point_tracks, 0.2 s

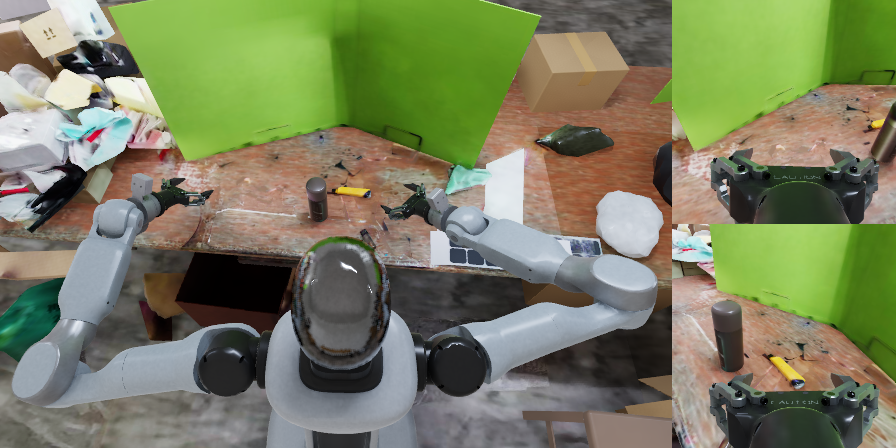R 174 -90 1234, -52 -33 79, 74 -63 22, 101. L -410 -118 1191, 36 -36 86, 91 36 -22, 101. Camera 1913, -1 -51 -86
0: (418.5, 206.5, 1.139)
1: (378.1, 207.3, 1.220)
2: (405.8, 183.3, 1.247)
10: (170.6, 197.0, 1.088)
11: (216.1, 191.7, 1.178)
12: (182.7, 177.9, 1.204)

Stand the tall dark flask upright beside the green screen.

0: (396.7, 206.7, 1.167)
1: (357.6, 209.8, 1.243)
2: (383.5, 185.6, 1.277)
